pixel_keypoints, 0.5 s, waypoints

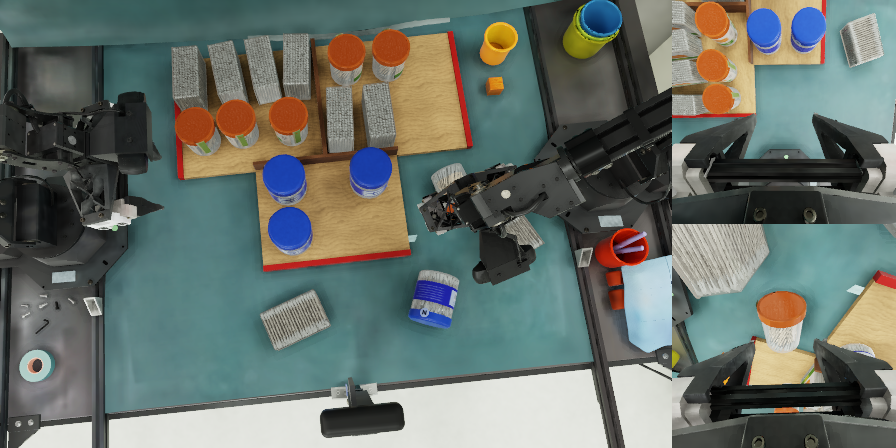R 204 -48 858, 7 -11 99, -91 41 10, 66. L -251 -59 715, 41 16 90, 10 97 -22, 66. Camera 930, -1 -21 -98

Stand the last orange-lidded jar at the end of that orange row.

R631459589643436576595468577 L242399500317484499316389501
